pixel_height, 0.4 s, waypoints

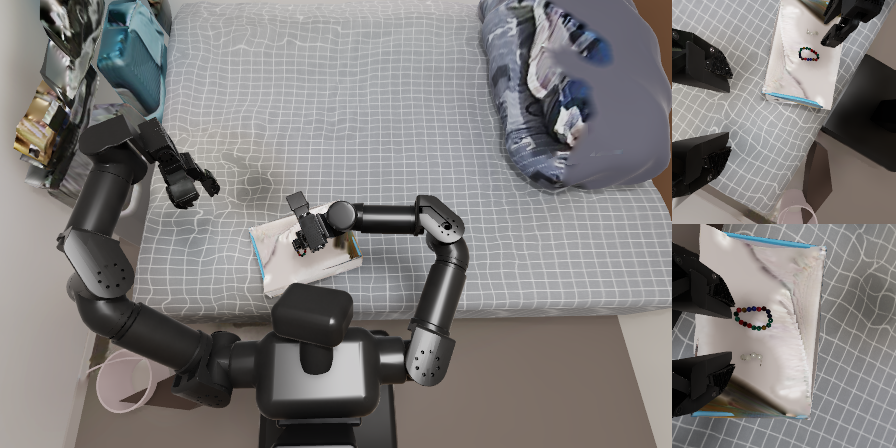R -87 1106 366, -10 97 22, 91 0 42, 42. L -373 876 410, 3 99 -9, -86 -2 -51, 50. Camera 1360, 0 93 36, 100 0 0

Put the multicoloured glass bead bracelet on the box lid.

R318240265500499500528 L201199484500500500501
